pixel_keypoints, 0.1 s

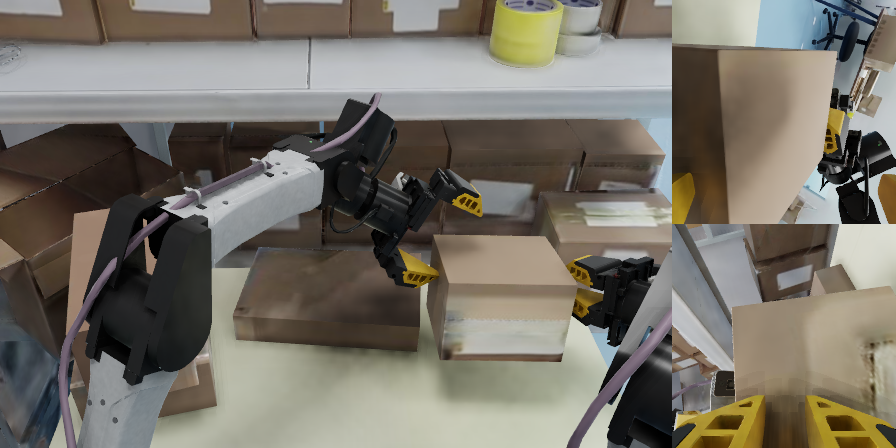R 308 75 819, -60 -24 76, -1 96 29, 19. L 149 22 810, 86 40 32, 50 -80 -33, 94. Camera 740, 0 -80 -60

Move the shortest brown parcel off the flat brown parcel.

R845653481753574475748619480 L577470484685466458638571479
